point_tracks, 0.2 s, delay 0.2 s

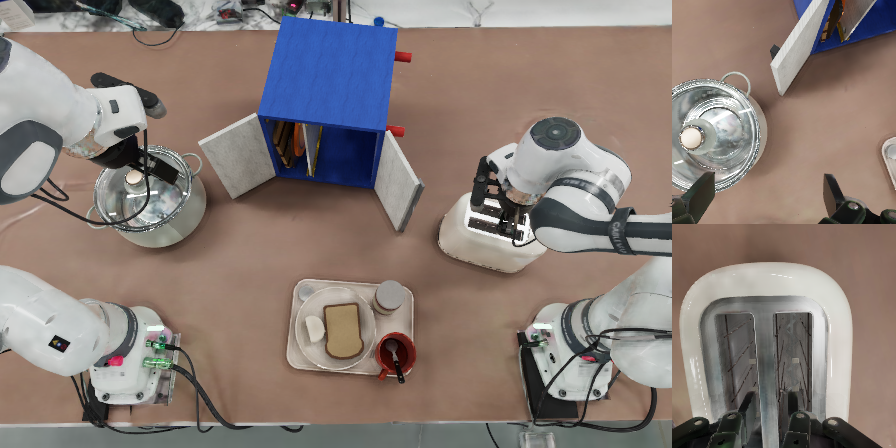R 397 -7 944, 15 38 91, 30 -90 33, 28. L -340 -97 746, 7 19 98, 91 38 -14, 85. Camera 1036, 0 -35 -94
0: (517.1, 198.6, 0.834)
1: (502.2, 230.0, 0.936)
2: (505.4, 212.0, 0.952)
10: (114.8, 147.6, 0.629)
11: (178.4, 182.1, 0.739)
12: (130.8, 162.0, 0.754)

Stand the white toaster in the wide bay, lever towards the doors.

0: (515.6, 204.2, 0.848)
1: (500.5, 234.3, 0.950)
2: (503.6, 216.7, 0.965)
10: (114.8, 147.5, 0.629)
11: (178.3, 182.0, 0.739)
12: (130.7, 161.9, 0.754)
